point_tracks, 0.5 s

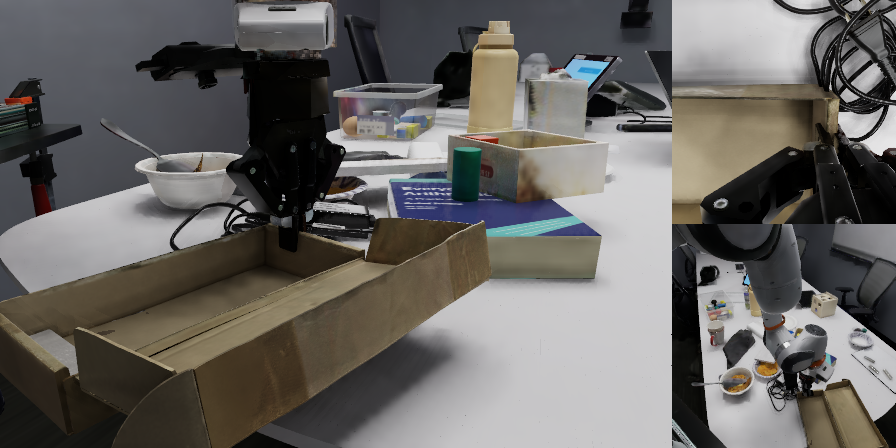R -42 13 548, 1 95 31, 68 -23 70, 6. Camera 210, 0 -96 -30
0: (288.8, 110.0, 0.511)
1: (282.6, 240.6, 0.539)
2: (302.2, 234.0, 0.557)

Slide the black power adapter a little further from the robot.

0: (289.4, 108.5, 0.513)
1: (285.4, 238.3, 0.541)
2: (300.7, 233.2, 0.556)
